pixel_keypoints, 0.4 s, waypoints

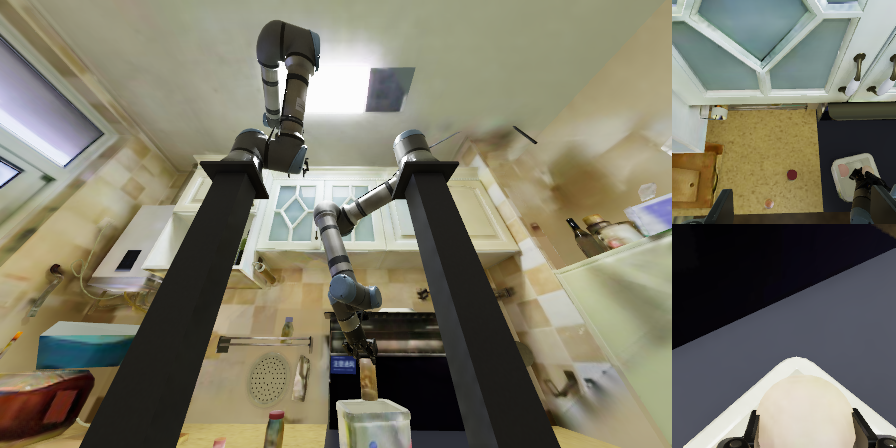R 122 544 766, 39 92 10, 83 -30 -47, 58. L -243 -283 1187, 1 100 -8, 100 -1 -1, 88. Camera 305, 0 -83 55

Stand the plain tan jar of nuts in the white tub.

R526715465534753454543755478
